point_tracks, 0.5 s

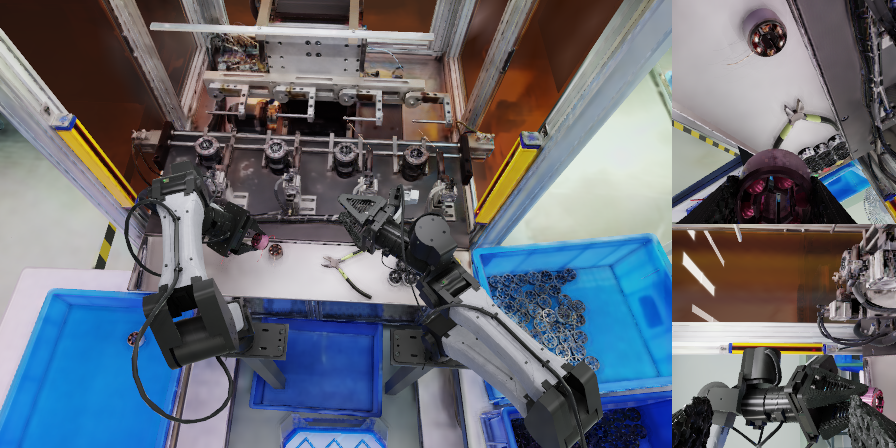R 17 -29 796, -81 -51 28, 1 47 88, 68. L -172 34 887, 54 30 79, 44 -90 4, 35. Camera 1076, 1 -47 -88
0: (397.4, 241.3, 0.762)
1: (345.0, 196.8, 0.758)
2: (344.5, 219.9, 0.835)
10: (213.5, 223.2, 0.792)
11: (262.1, 228.5, 0.888)
12: (250.8, 251.2, 0.885)

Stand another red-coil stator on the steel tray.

0: (397.0, 248.8, 0.758)
1: (354.6, 197.2, 0.724)
2: (339.6, 217.9, 0.800)
10: (229.0, 207.5, 0.749)
11: (282.3, 210.0, 0.836)
12: (278.1, 230.9, 0.832)
